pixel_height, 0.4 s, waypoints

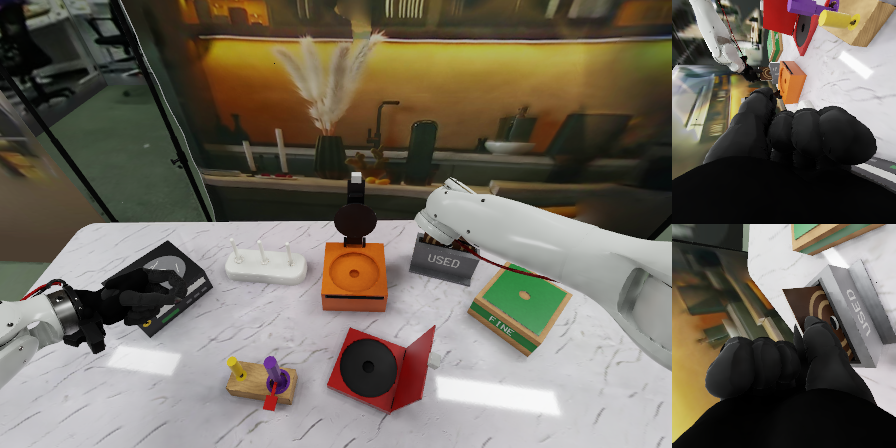R 286 556 528, 24 97 -8, -32 0 -95, 2, tips 10 -140 185, 11 -162 187, 10 -130 121, 20 -128 110, 29 -125 98. L -296 475 314, 98 -16 -13, 20 68 70, 0, tips -23 156 175, -29 170 178, -16 137 116, -2 136 108, 9 134 100. Camera 702, -2 71 71, 100 2 0

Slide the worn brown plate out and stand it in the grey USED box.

R456233138500500500498t500500500i500499500 L180290227500500500500t500500500i500500500
